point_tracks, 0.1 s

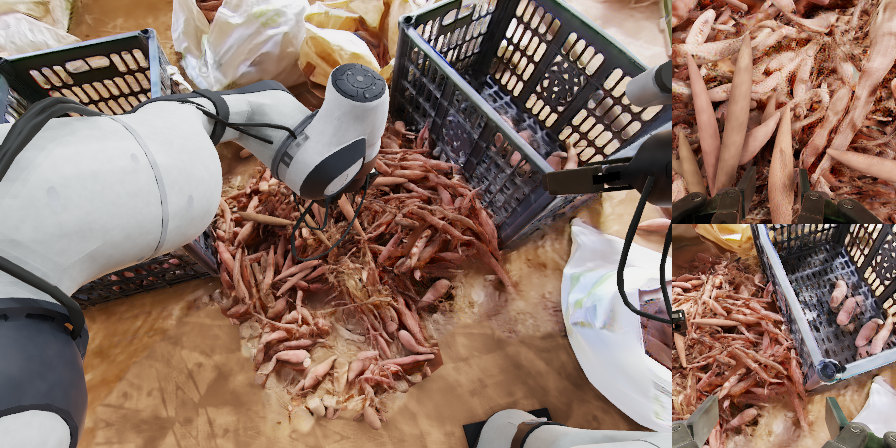R 314 -61 472, -8 -6 99, 98 -16 7, 88. L 14 -50 770, -3 35 94, 90 -39 17, 38. Camera 801, -3 -42 -91
0: (670.0, 168.5, 0.353)
1: (538.7, 183.7, 0.468)
2: (616.4, 170.7, 0.476)
10: (345.6, 173.7, 0.658)
11: (354.9, 195.4, 0.775)
12: (330.1, 205.9, 0.765)

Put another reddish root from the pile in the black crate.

10: (347.8, 173.3, 0.671)
11: (357.7, 195.0, 0.787)
12: (333.6, 205.2, 0.779)
